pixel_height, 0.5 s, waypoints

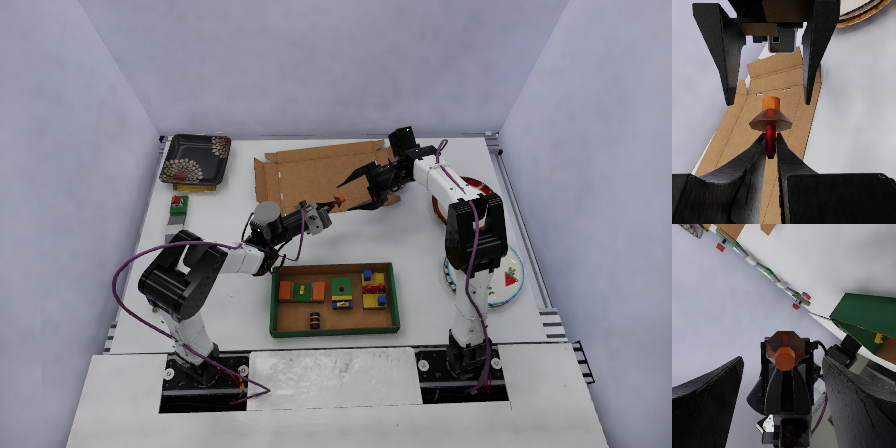R 35 797 563, -79 61 4, 40 57 -72, 61. L -10 802 537, 86 1 51, 42 57 -71, 8. Camera 953, 0 86 51, 100 -1 0

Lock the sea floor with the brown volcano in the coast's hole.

R348196156500500499446 L331205152500500500492
